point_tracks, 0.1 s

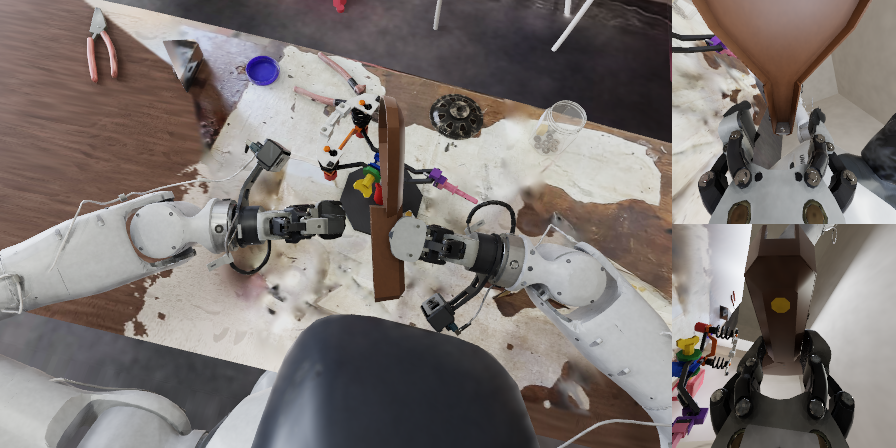R 82 14 583, -98 -22 3, -5 10 -99, 50. L 5 -4 586, 100 -5 -5, -5 8 -100, 73. Camera 868, 0 -32 -95
0: (476.1, 252.1, 0.580)
1: (391.4, 231.0, 0.618)
2: (395.8, 237.1, 0.549)
10: (256.9, 225.2, 0.592)
11: (338.1, 224.2, 0.539)
12: (340.7, 219.2, 0.632)

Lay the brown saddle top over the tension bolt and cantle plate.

0: (476.0, 252.1, 0.580)
1: (392.5, 232.7, 0.598)
2: (394.4, 235.2, 0.569)
10: (256.7, 225.0, 0.592)
11: (337.9, 224.3, 0.539)
12: (340.5, 219.0, 0.632)
